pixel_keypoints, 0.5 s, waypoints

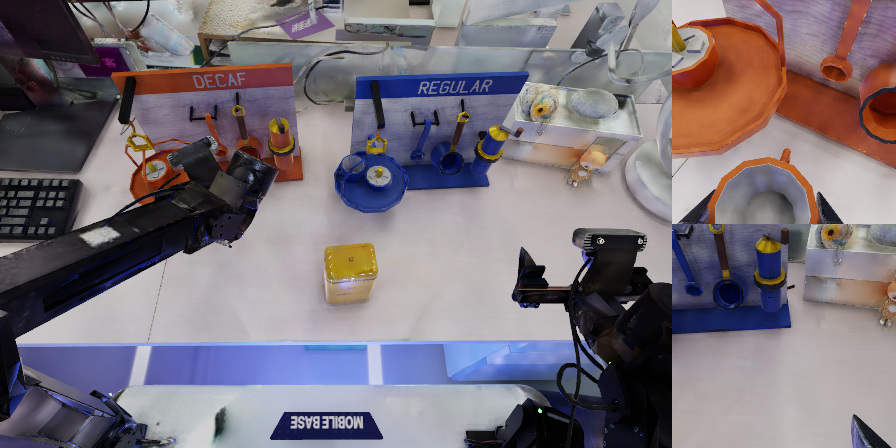R 313 45 563, -1 -59 81, 100 1 2, 87. L -216 -56 697, -41 -28 87, 84 -48 25, 47. Camera 716, 2 -48 -88

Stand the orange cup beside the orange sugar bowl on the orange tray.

R765647500679547500757548500 L389428520370413500350442495
